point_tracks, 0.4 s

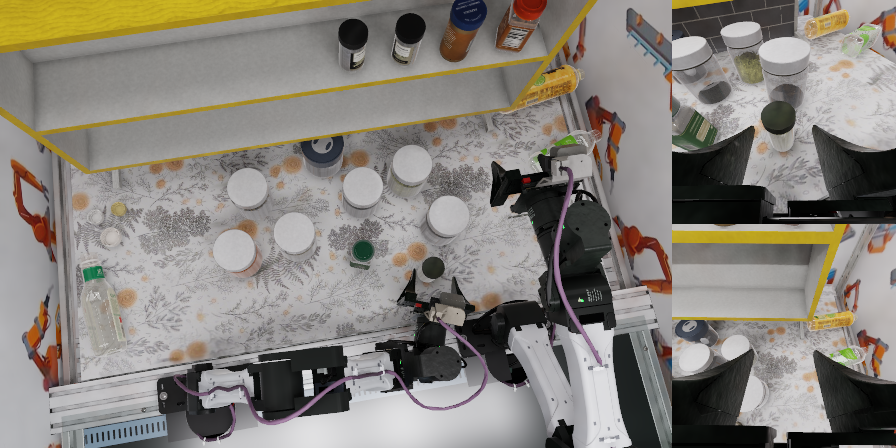R 304 -102 885, -17 -89 42, 99 -16 5, 76. L 194 107 1058, 18 -94 29, 98 19 -1, 77. Camera 1130, 0 -22 -98
0: (542.8, 227.4, 0.835)
1: (490.9, 167.0, 0.883)
2: (547.3, 158.0, 0.887)
10: (425.8, 338.4, 1.023)
11: (457.9, 282.5, 1.058)
12: (410.0, 273.2, 1.059)

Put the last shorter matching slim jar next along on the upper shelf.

0: (542.8, 227.3, 0.835)
1: (490.9, 166.9, 0.882)
2: (547.3, 157.9, 0.887)
10: (424.8, 329.5, 1.035)
11: (457.7, 273.7, 1.061)
12: (409.9, 264.7, 1.065)
